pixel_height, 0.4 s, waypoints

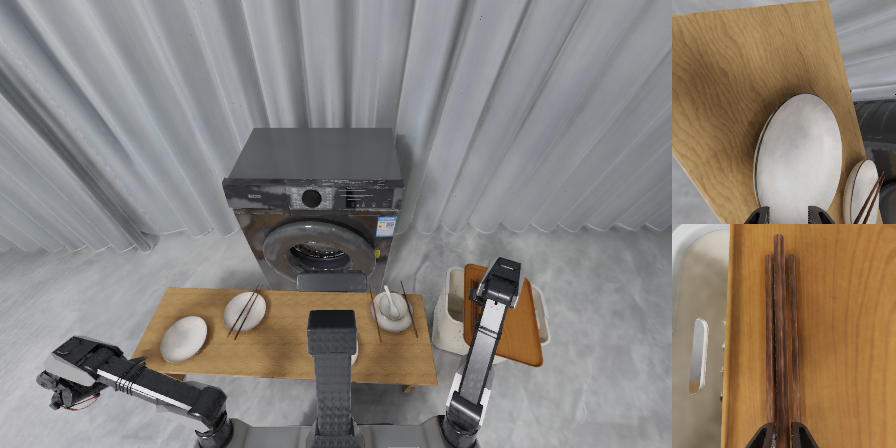R 524 985 434, 4 98 17, 95 2 -32, 4. L -709 986 241, 37 70 61, 38 -71 58, 16. Camera 1393, -2 75 66, 100 3 0

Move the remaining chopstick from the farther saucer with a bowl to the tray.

R483305396499501498496 L143362407500500500501
